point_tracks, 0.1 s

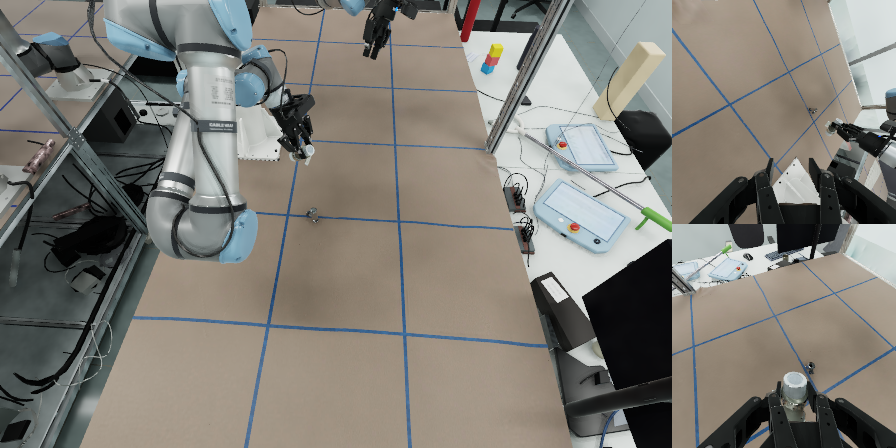R -94 -231 1099, 39 70 60, -51 71 -49, 42. L 115 -567 1159, -30 85 44, -53 23 -81, 55. Camera 1004, 0 -57 -82
0: (288.7, 118.3, 1.027)
1: (311.8, 145.8, 1.114)
2: (300.9, 157.5, 1.084)
10: (383.0, 15.5, 1.107)
11: (365.0, 53.4, 1.129)
12: (375.1, 57.1, 1.190)

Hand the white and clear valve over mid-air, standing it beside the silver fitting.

0: (290.5, 123.7, 1.045)
1: (310.0, 155.0, 1.117)
2: (306.0, 158.9, 1.106)
10: (383.1, 15.5, 1.107)
11: (365.0, 53.4, 1.129)
12: (375.1, 57.1, 1.190)
